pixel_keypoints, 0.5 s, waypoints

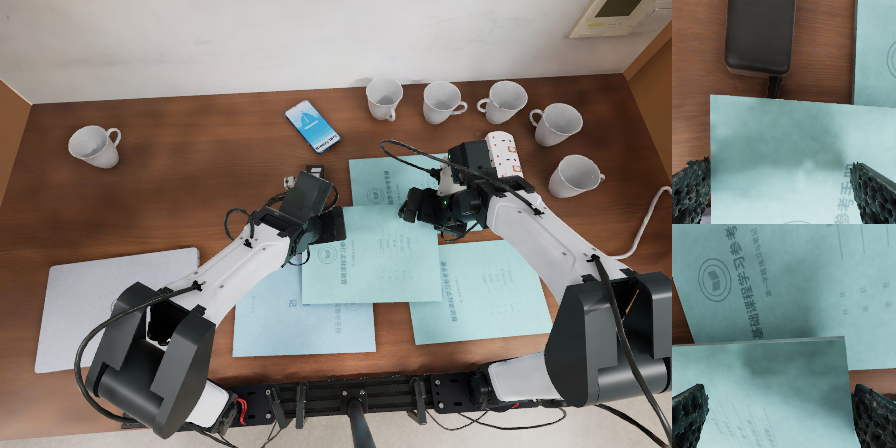R 180 -14 768, -31 12 94, 92 27 27, 84. L -37 5 779, 19 -4 98, 97 -14 -20, 84. Camera 789, -1 -36 -93

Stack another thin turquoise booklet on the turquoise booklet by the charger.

R628428523566439495600456518 L505463505545459489501470506
